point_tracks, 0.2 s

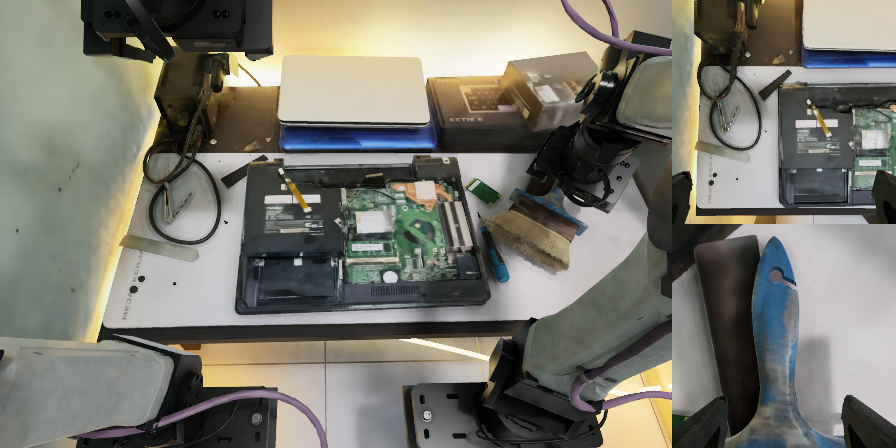R 330 -54 633, 23 24 94, 80 51 -33, 59. L -121 -157 398, -3 9 100, 100 -2 3, 90. Camera 563, 1 -54 -84
0: (594.2, 152.6, 0.520)
1: (541.3, 172.9, 0.646)
2: (594.8, 199.3, 0.620)
10: (148.9, -43.2, 0.279)
11: (262.9, 48.1, 0.400)
12: (139.6, 48.7, 0.397)

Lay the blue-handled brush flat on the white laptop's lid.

0: (591.5, 153.4, 0.532)
1: (539.6, 171.5, 0.658)
2: (592.0, 197.0, 0.633)
